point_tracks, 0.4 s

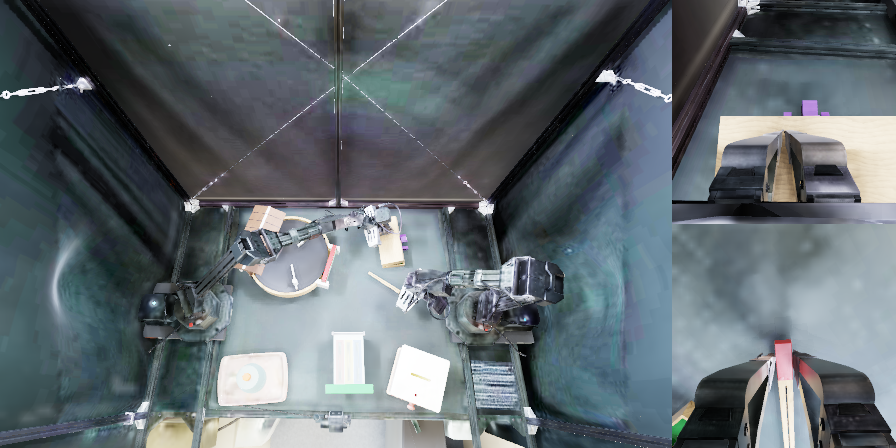R 248 252 1218, 0 42 91, -60 73 -33, 12. L 202 25 1271, 82 16 55, 10 91 -40, 0. Camera 1245, 0 -42 -91
0: (413.3, 287.1, 1.109)
1: (408.9, 292.1, 1.223)
2: (404.1, 299.3, 1.213)
10: (365.6, 225.7, 1.205)
11: (391.4, 233.2, 1.267)
12: (390.5, 228.2, 1.275)

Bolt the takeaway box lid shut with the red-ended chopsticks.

0: (423.1, 298.4, 1.086)
1: (417.4, 304.4, 1.197)
2: (413.0, 307.8, 1.193)
10: (367.5, 229.6, 1.227)
11: (392.8, 237.0, 1.289)
12: (391.9, 232.1, 1.297)
